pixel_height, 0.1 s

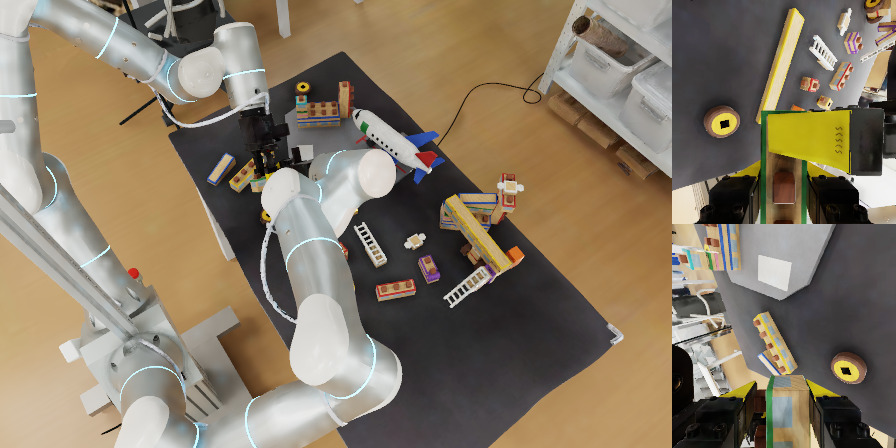R -139 1109 782, -60 66 45, 19 66 -72, 43. L -170 1100 757, 19 66 -72, 59 -67 -45, 31. Camera 1260, 0 87 50, 100 0 0

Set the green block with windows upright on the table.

R281176151500500500458 L268182160500500500469
